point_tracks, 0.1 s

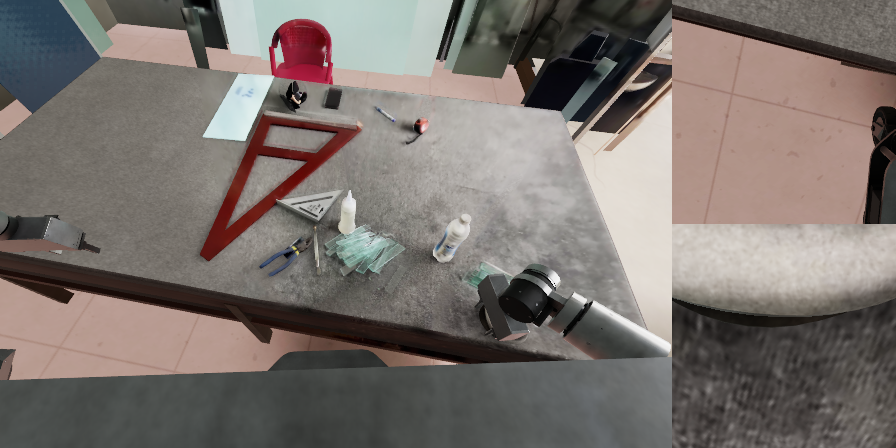R 417 270 821, 3 56 83, 8 83 -56, 70. L -586 59 650, -2 34 94, 100 -2 3, 78. Base. Camera 849, 2 -55 -83
0: (502.3, 305.8, 0.721)
1: (477.6, 303.8, 0.846)
2: (489.2, 336.1, 0.796)
10: (21.6, 233.8, 0.537)
11: (97.4, 249.6, 0.652)
12: (52.7, 250.7, 0.649)
base: (0.000, 0.000, 0.000)

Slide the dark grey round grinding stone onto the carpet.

0: (501.5, 303.0, 0.727)
1: (478.6, 301.7, 0.852)
2: (487.5, 333.4, 0.802)
